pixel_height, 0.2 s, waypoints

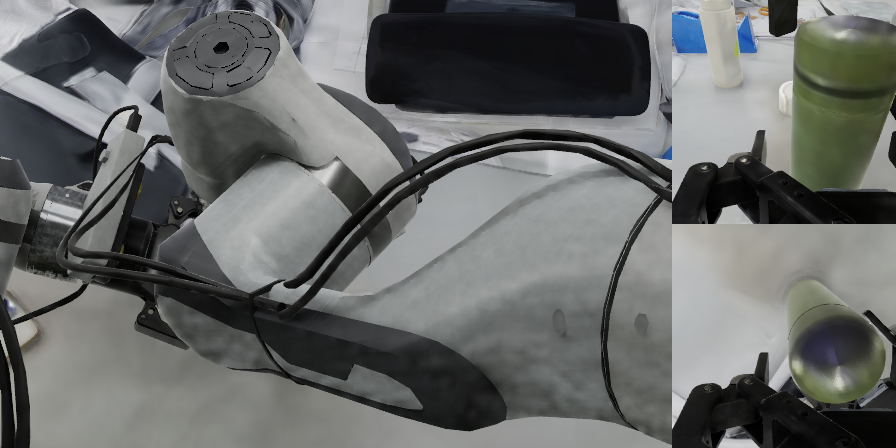R -71 758 308, -1 100 0, -82 -1 -57, 87. L -83 819 310, 94 31 -17, -18 0 -98, 88. Camera 956, 0 91 42, 100 0 0

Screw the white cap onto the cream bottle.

R289251261500505499501 L203250158501515504500
